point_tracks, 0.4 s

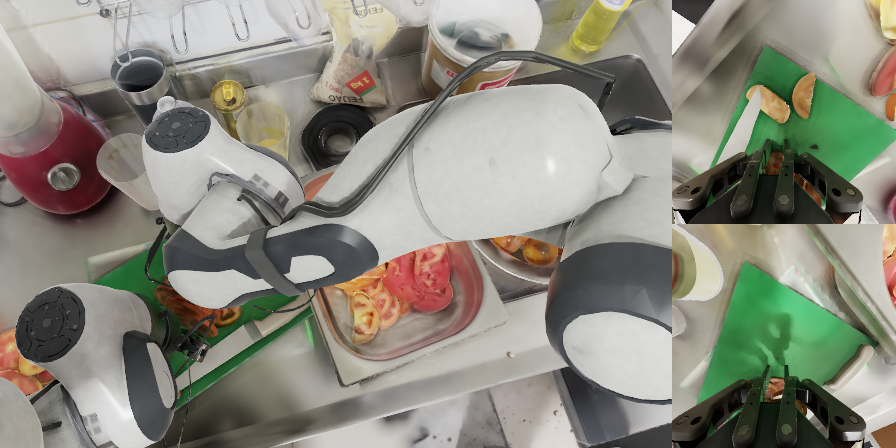R -193 79 851, -7 51 86, 90 41 -17, 25. L -238 173 831, 6 23 97, -92 -38 14, 24. Camera 870, 0 -35 -94
0: (204.4, 236.6, 0.749)
1: (202.8, 267.7, 0.855)
2: (227.0, 279.6, 0.848)
10: (153.1, 333.4, 0.714)
11: (170.8, 329.8, 0.834)
12: (195.7, 341.4, 0.828)

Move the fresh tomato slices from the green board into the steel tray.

0: (199.4, 235.4, 0.732)
1: (192.5, 276.0, 0.829)
2: (217.7, 287.3, 0.822)
10: (153.2, 333.3, 0.714)
11: (171.1, 329.8, 0.834)
12: (195.5, 341.2, 0.828)
